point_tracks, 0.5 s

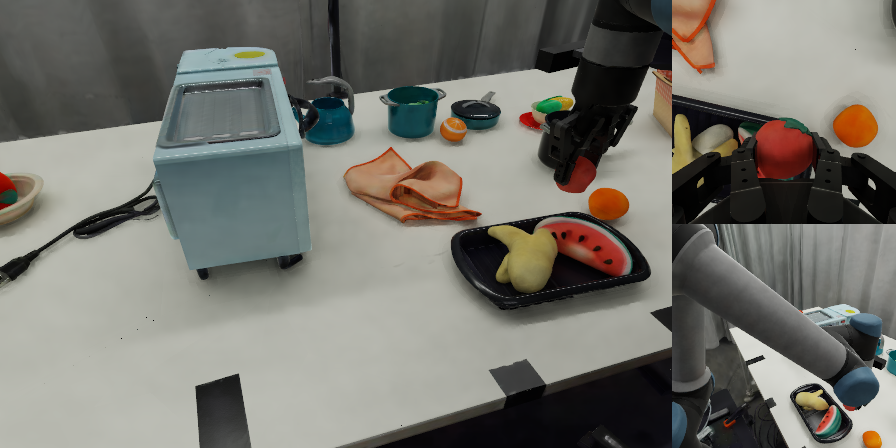R 351 -81 614, 4 79 61, 91 -28 31, 42. Camera 434, -4 -79 -61
0: (605.3, 86.9, 0.541)
1: (561.0, 173.7, 0.604)
2: (591.9, 163.3, 0.623)

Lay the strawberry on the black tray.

0: (633.8, 124.4, 0.453)
1: (591.9, 217.4, 0.522)
2: (601.2, 211.2, 0.531)
